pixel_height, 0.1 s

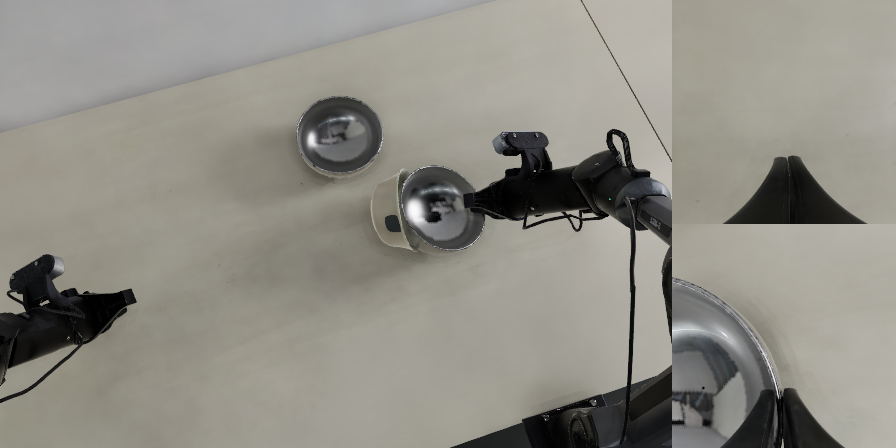R 220 838 331, -49 84 22, 87 45 21, 5. L -314 828 168, 32 86 39, 86 -44 26, 0. Camera 884, 0 94 33, 100 0 0

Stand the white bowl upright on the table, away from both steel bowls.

R478206042498499500495 L120303062499501501540
